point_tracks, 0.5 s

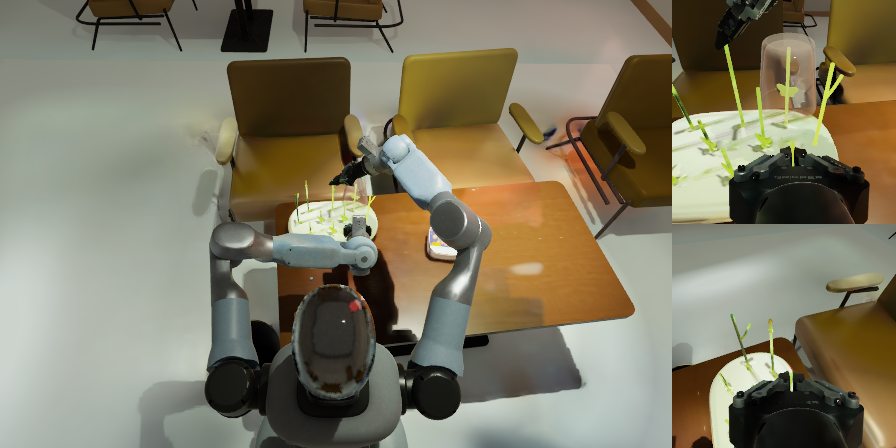R -17 -141 1342, -68 24 70, 28 -79 55, 4. L 72 -5 1373, 1 -30 95, 100 3 0, 5. Camera 1234, 1 -56 -83
0: (355.9, 171.6, 1.259)
1: (330.2, 185.9, 1.335)
2: (332.2, 180.8, 1.349)
10: (357.6, 233.4, 1.259)
11: (359.7, 222.6, 1.373)
12: (352.7, 222.4, 1.373)

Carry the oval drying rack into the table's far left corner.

0: (354.2, 173.4, 1.271)
1: (328.9, 187.8, 1.347)
2: (330.3, 183.5, 1.358)
10: (358.0, 234.3, 1.272)
11: (358.0, 223.3, 1.387)
12: (352.4, 223.4, 1.386)
